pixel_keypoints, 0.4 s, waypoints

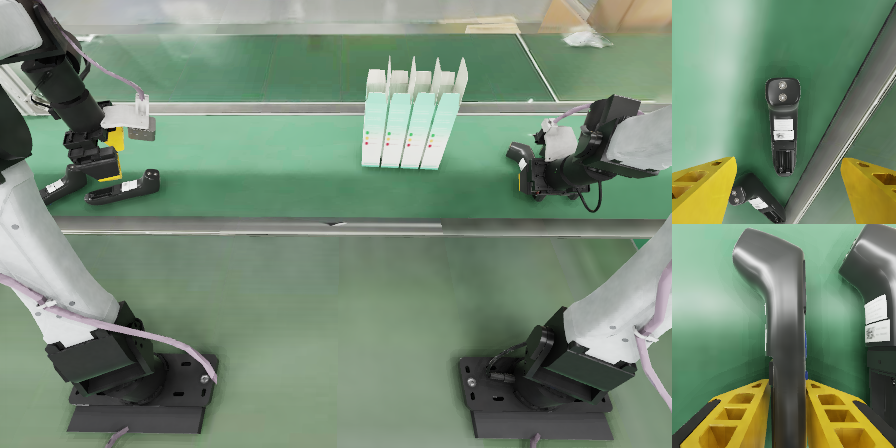R 412 -86 697, 5 4 100, 100 -1 -5, 22. L -413 -122 633, 2 57 82, 30 78 -55, 76. Camera 554, -1 -55 -83

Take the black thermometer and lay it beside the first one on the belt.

R734423501680441502713440500 L244330514283437510286383514
